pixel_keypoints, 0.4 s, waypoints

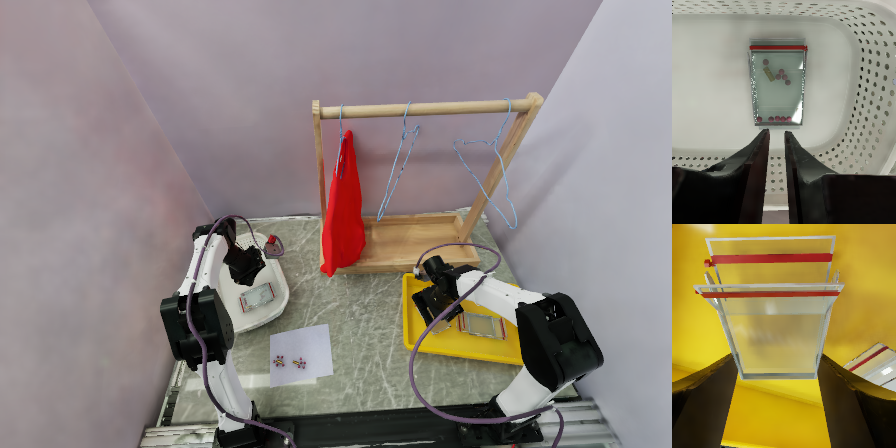R 316 303 863, 0 58 81, 93 -30 21, 66. L -271 178 876, 33 52 79, 44 66 -61, 12. Camera 893, -3 -66 -75

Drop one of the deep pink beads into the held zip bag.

R621637365588649395608631401 L391562495416589500415580493
